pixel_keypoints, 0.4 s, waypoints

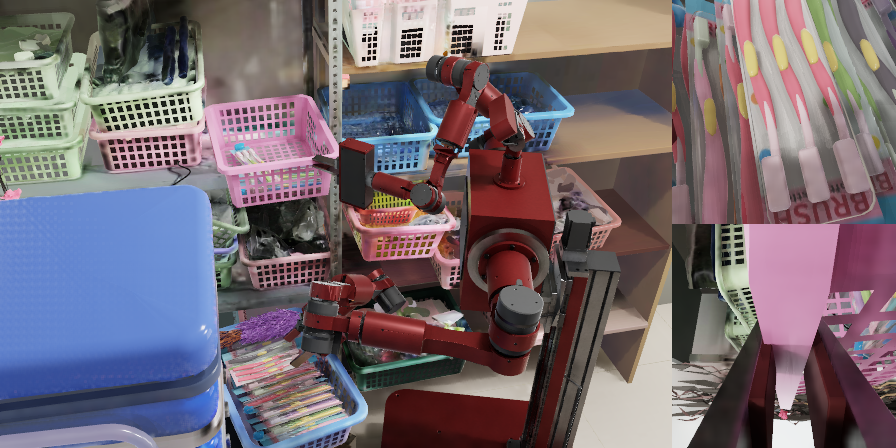R -42 -154 1798, -84 -31 45, 1 82 57, 11. L -111 324 1870, -72 66 23, -23 -54 81, 88. Camera 2012, 0 -83 -56

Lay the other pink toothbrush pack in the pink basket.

R524428500483403502483413498 L487658507451678509459725506
